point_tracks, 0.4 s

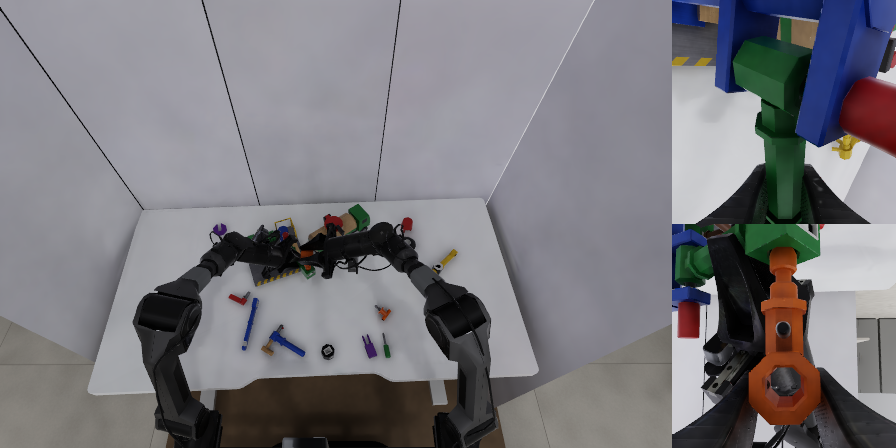R -78 78 965, -88 20 43, -7 85 -53, 30. L -103 102 1060, 69 21 69, 58 -74 -35, 18. Camera 1071, -1 -56 -83
0: (347.7, 246.9, 0.914)
1: (306.2, 246.3, 0.978)
2: (304.0, 263.9, 0.952)
10: (263.2, 254.1, 0.977)
11: (302.7, 256.1, 1.053)
12: (295.3, 265.6, 1.066)

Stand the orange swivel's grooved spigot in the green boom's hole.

0: (347.4, 249.3, 0.925)
1: (305.8, 253.7, 0.982)
2: (304.9, 260.7, 0.971)
10: (263.1, 254.1, 0.977)
11: (300.8, 258.3, 1.056)
12: (296.9, 263.4, 1.063)
